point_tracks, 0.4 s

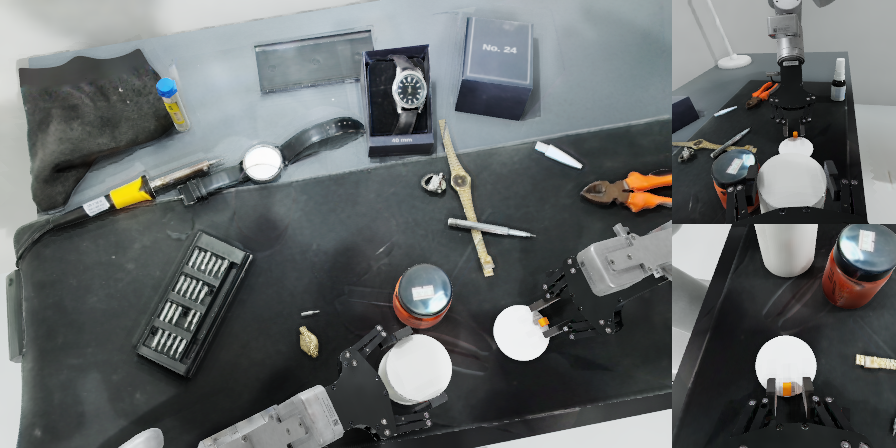R 237 101 805, -65 50 58, -40 -87 30, 24. L 76 142 713, 88 -37 30, 45 85 -26, 64. Camera 817, 0 -33 -94
0: (648.4, 265.1, 0.735)
1: (560.8, 333.9, 0.798)
2: (541.3, 297.7, 0.811)
10: (304.5, 426.0, 0.677)
11: (435.2, 409.3, 0.701)
12: (393.9, 331.5, 0.724)

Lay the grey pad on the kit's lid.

0: (647.1, 265.8, 0.736)
1: (554.3, 324.6, 0.803)
2: (545.5, 308.2, 0.809)
10: (302.6, 425.8, 0.681)
11: (433.9, 412.9, 0.706)
12: (389.8, 329.4, 0.730)
